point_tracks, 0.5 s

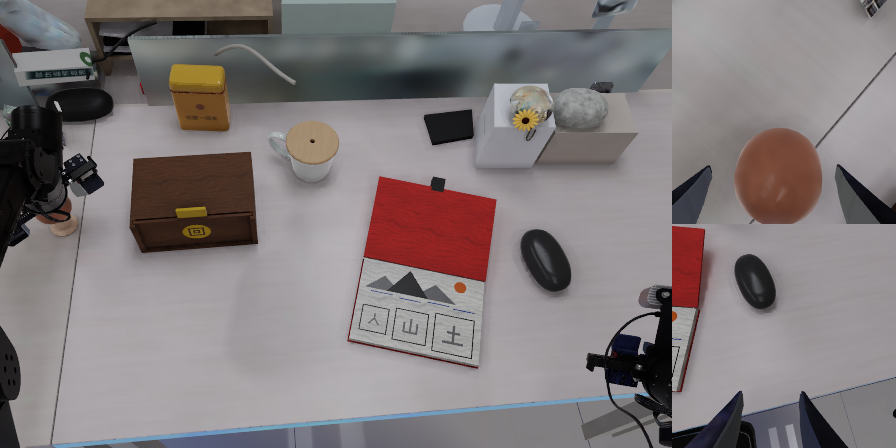R 382 158 742, 4 -17 98, 99 16 -2, 39. L -448 -24 902, -36 19 91, 69 -60 40, 87. Camera 865, 7 -50 -86
0: (683.6, 388.5, 0.624)
1: (609.5, 343.0, 0.743)
2: (655.2, 350.4, 0.742)
10: (42.5, 189.9, 0.792)
11: (80.0, 189.0, 0.923)
12: (19.1, 229.5, 0.880)

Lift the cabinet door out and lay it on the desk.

0: (683.4, 388.4, 0.624)
1: (609.1, 342.9, 0.743)
2: (655.5, 350.4, 0.742)
10: (57.2, 181.9, 0.724)
11: (89.9, 176.3, 0.850)
12: (34.3, 209.4, 0.820)
